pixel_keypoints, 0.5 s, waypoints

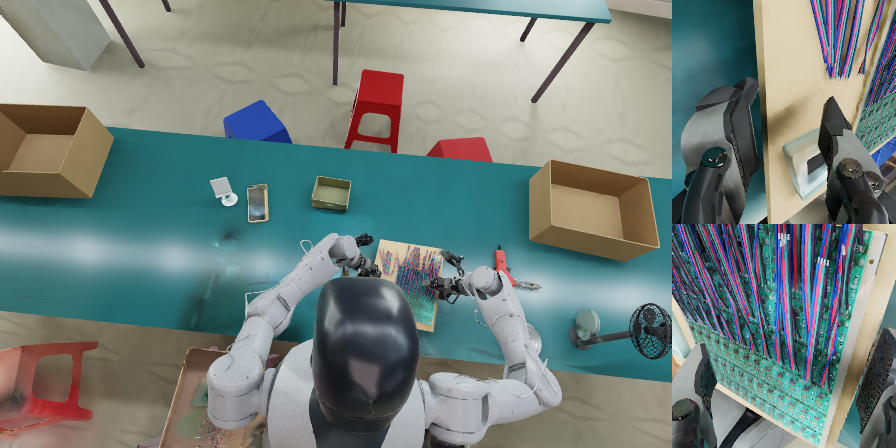R 359 242 1286, -54 22 81, 80 43 42, 89. L 148 193 1314, 56 46 69, 80 -9 -59, 34. Camera 1334, 2 -42 -91

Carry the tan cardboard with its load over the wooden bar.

R619591497582588496600601495 L525558494546576495537575491
